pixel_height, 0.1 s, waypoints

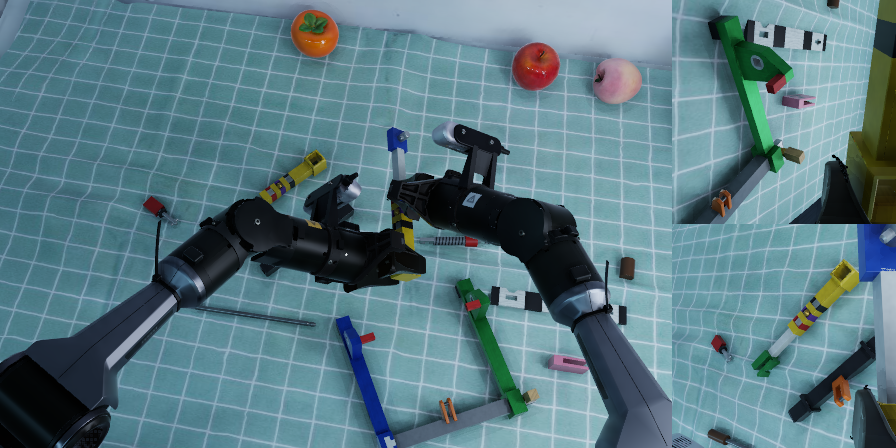R 87 799 408, -52 68 52, 81 59 5, 18. L 81 804 307, 81 59 3, 59 -81 -2, 41. Camera 1022, 0 91 42, 100 0 0

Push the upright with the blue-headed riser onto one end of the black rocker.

R405194222500500500482 L404268213501500501459
